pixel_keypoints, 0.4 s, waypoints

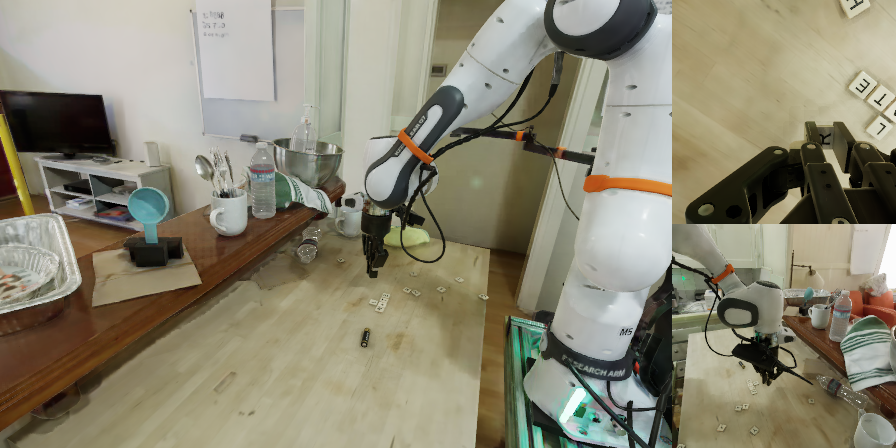R 94 124 931, -4 93 36, 23 36 -90, 17. Camera 525, 4 -92 -39

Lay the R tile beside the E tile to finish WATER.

R557520497548580487555584514
